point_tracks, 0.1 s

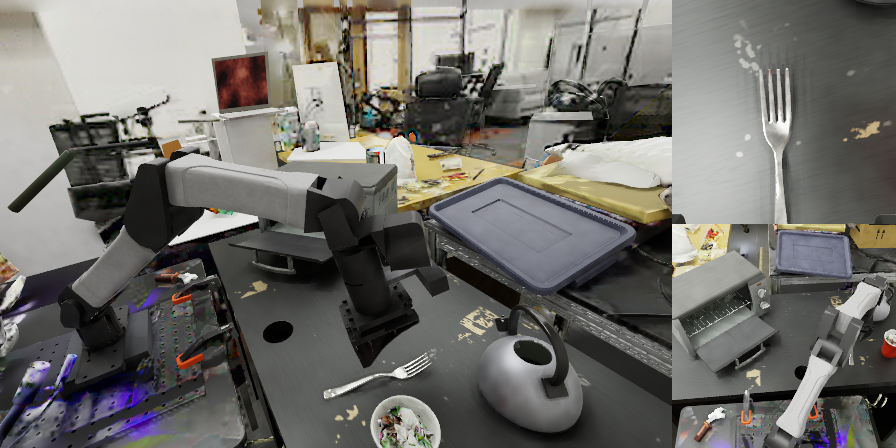R 41 202 505, 32 83 45, 20 40 -89, 31. Camera 475, -10 -90 -43
0: (337.8, 296.7, 0.452)
1: (358.0, 341.2, 0.528)
2: (366.8, 366.1, 0.483)

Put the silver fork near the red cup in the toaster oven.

0: (346.6, 323.6, 0.473)
1: (365.6, 361.7, 0.550)
2: (375.9, 387.0, 0.505)
